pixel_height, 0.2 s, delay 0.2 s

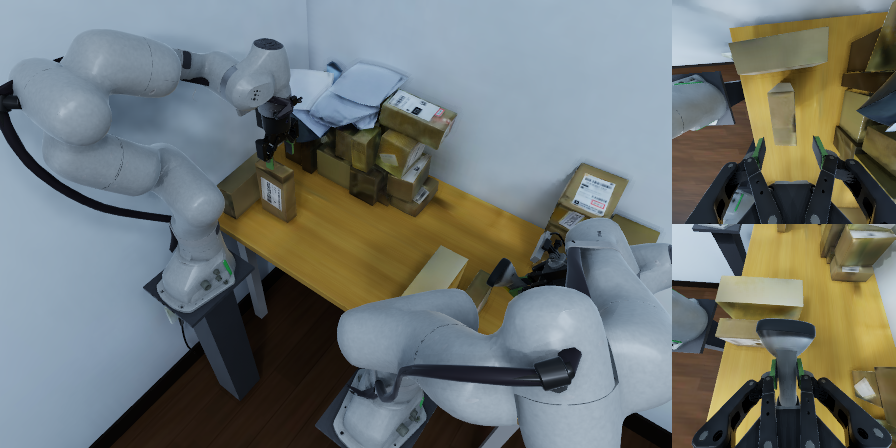R 439 944 616, -51 78 36, 53 -5 85, 32. L -156 882 1001, -2 100 -1, 62 2 79, 76. Camera 1113, 0 76 65, 100 0 0

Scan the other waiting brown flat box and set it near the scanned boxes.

R518287169500500500468 L274160223501495499499
